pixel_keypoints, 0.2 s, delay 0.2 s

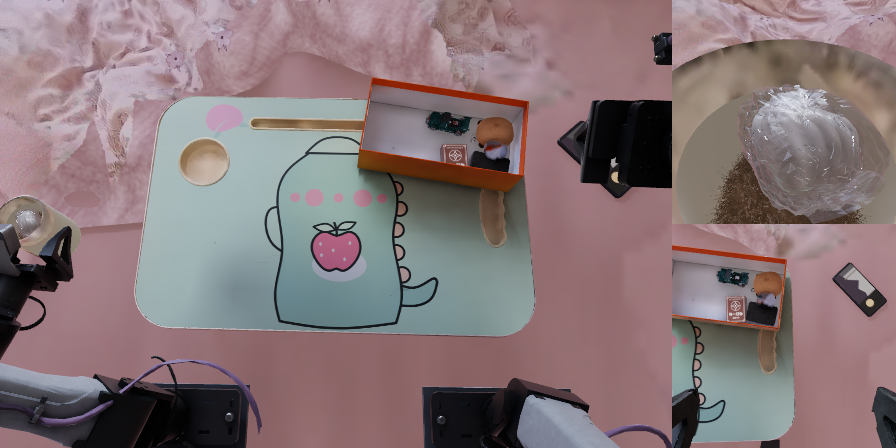R 282 -78 448, 4 -22 98, 100 4 -3, 90. L -482 14 774, 11 -80 58, 99 7 -8, 79. Camera 920, -1 -28 -96

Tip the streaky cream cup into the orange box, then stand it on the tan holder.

L188543384259451386226435387
